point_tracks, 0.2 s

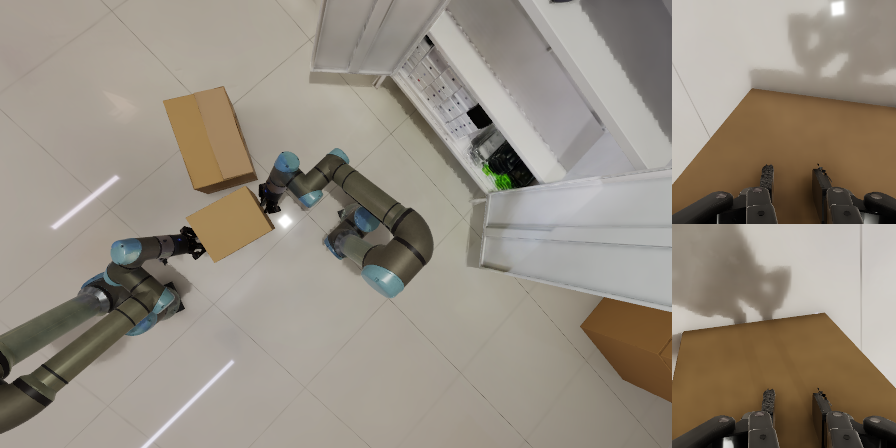R -299 -67 1119, -46 45 77, 53 83 -17, 30. L -517 66 1081, 38 -6 92, -53 -84 16, 31. Camera 1308, 18 1 -98
0: (272.5, 192.4, 1.027)
1: (261.7, 203.0, 1.124)
2: (267.4, 212.8, 1.115)
10: (180.7, 244.3, 0.971)
11: (205.2, 235.0, 1.085)
12: (210.8, 245.6, 1.077)

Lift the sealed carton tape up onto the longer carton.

0: (272.8, 192.5, 1.031)
1: (262.0, 203.0, 1.128)
2: (267.7, 212.8, 1.119)
10: (180.7, 244.2, 0.974)
11: (205.2, 235.1, 1.088)
12: (210.7, 245.6, 1.080)
